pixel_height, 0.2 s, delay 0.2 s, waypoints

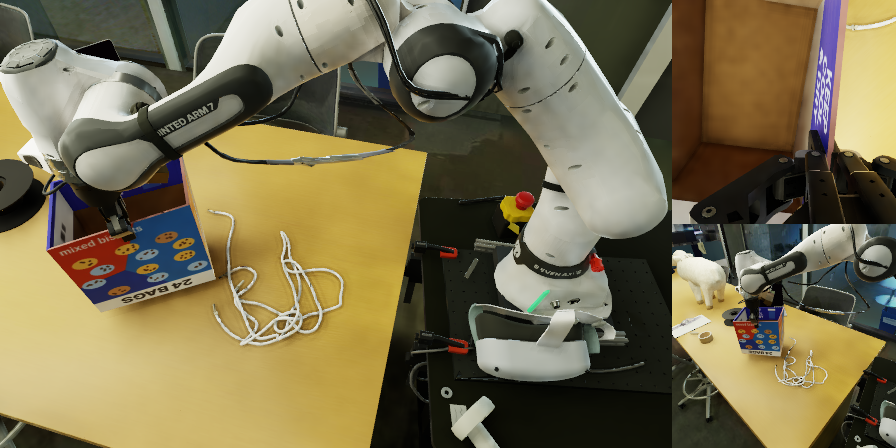R -369 624 477, -2 100 0, 47 1 -88, 6. Camera 839, 0 78 62, 100 0 0

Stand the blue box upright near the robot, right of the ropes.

R189189246500522497494
